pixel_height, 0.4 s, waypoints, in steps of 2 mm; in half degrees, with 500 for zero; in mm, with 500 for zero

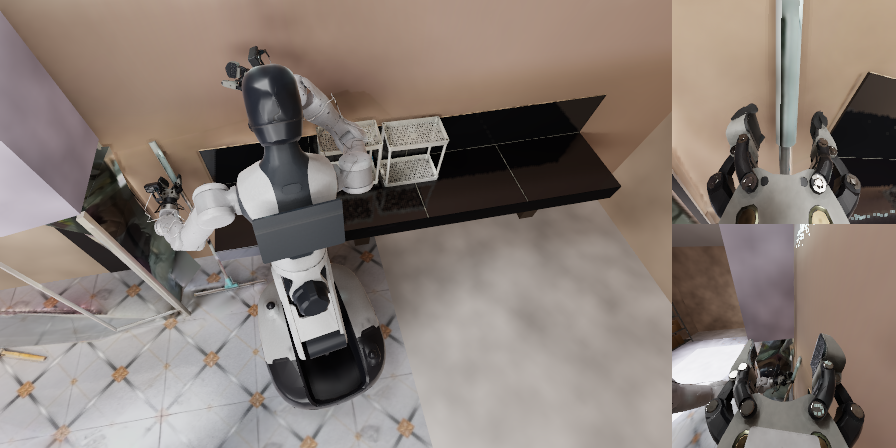R -389 759 1092, -96 -29 -2, -3 4 100, 80. L -793 1307 1106, -10 -22 97, 97 -23 5, 69. Camera 1480, -1 84 54, 100 1 0

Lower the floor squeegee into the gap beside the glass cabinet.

R225075361500500500501 L171182088501500500501
